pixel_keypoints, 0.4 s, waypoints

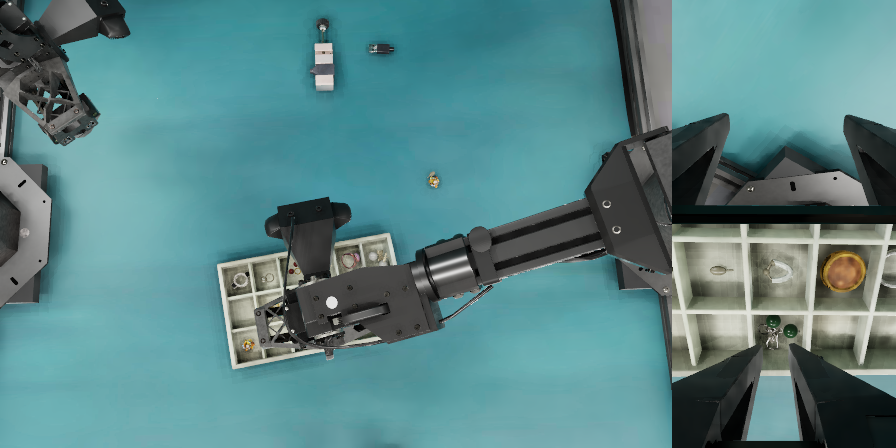R -8 116 728, 2 20 98, 98 -19 2, 13. L -328 -143 727, -1 21 98, 61 78 -16, 63. Camera 794, 0 -20 -98

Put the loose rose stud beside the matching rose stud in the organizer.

R577453543551496536585482536 L185257500254367499216287500
